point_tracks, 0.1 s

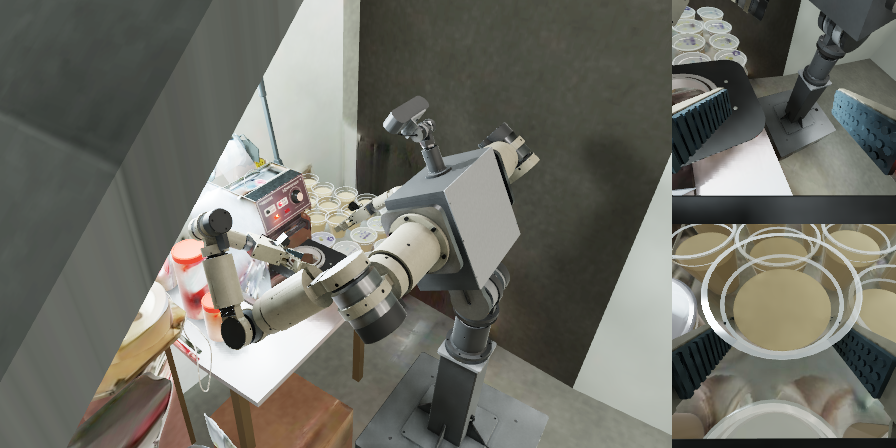R 24 3 1823, -57 34 75, 59 -46 66, 71. L -74 105 1336, 78 30 55, 45 34 -83, 76. Camera 1117, 0 -83 -56
0: (362.6, 213.1, 1.734)
1: (335.2, 230.6, 1.793)
2: (349.6, 219.2, 1.854)
10: (270.5, 250.9, 1.270)
11: (316.0, 270.4, 1.296)
12: (301.5, 256.0, 1.375)

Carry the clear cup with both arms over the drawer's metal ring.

0: (364.0, 203.5, 1.717)
1: (337.3, 221.5, 1.776)
2: (348.0, 211.7, 1.828)
